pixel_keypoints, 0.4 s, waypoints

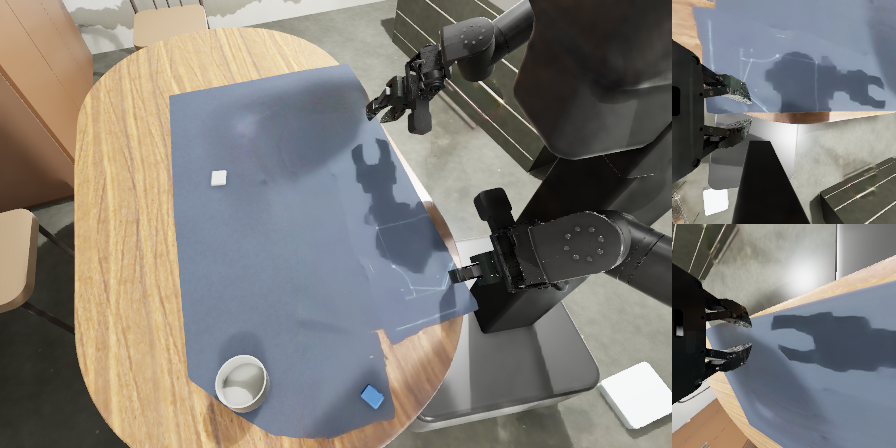R 112 -294 1054, -40 20 90, -92 -4 -40, 34. L 277 107 815, -10 24 97, 96 -22 16, 33. Camera 749, 1 -58 -82

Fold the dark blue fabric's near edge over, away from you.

R573306503558335504544335509 L655563500637570499617577501
